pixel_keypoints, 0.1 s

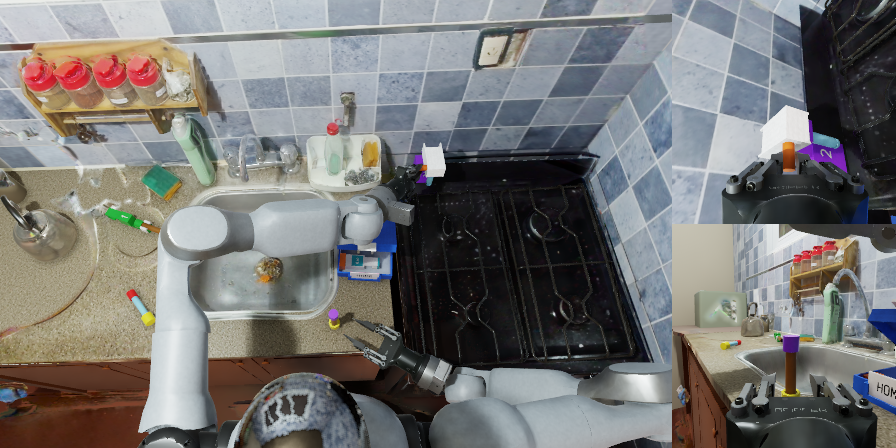R 39 252 1074, -86 -43 26, 50 -78 37, 41. L 219 -144 1153, 57 -46 68, 3 84 54, 16. Camera 1143, -2 -43 -90

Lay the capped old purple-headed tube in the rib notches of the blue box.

R559693502509674501522638503 L562445500584423497585412504
